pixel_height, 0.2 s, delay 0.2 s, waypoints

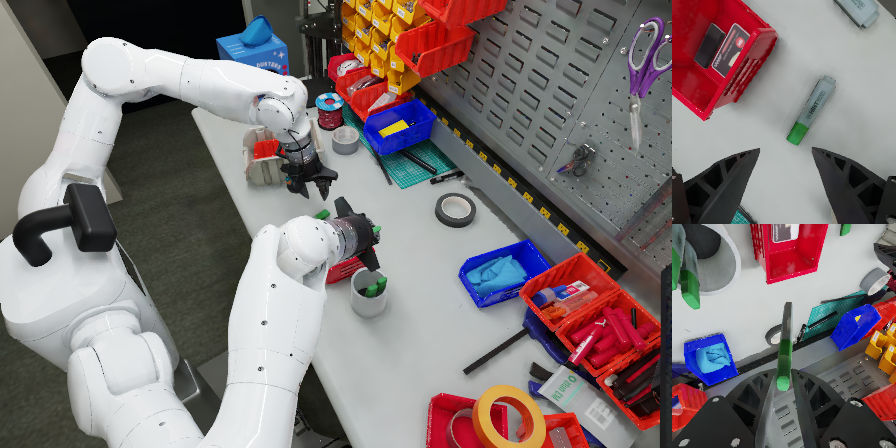R 70 662 515, 50 60 62, -43 -45 78, 11. L -60 788 725, 21 98 2, -90 19 38, 45. Camera 902, -1 78 63, 100 1 0

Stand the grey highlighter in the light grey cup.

R377234250483499502489 L313202092502518508501
